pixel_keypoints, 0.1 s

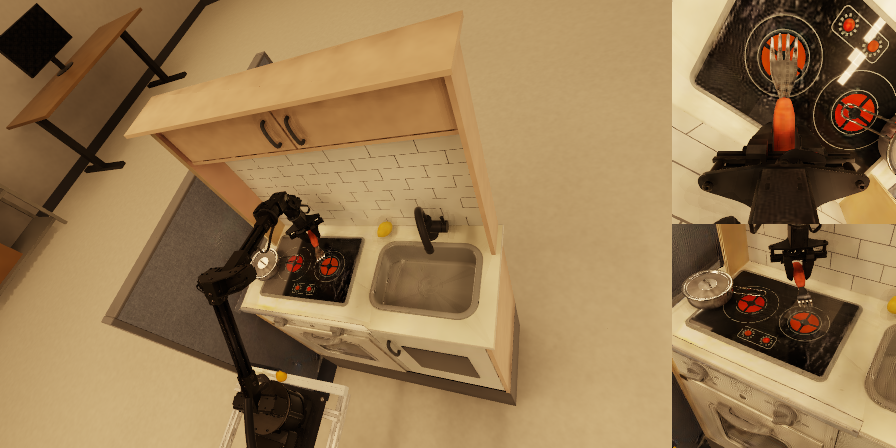R -63 30 1001, 43 55 72, -86 49 14, 23. Camera 844, -43 -53 -73

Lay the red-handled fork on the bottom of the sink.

R465482478493516481483525479
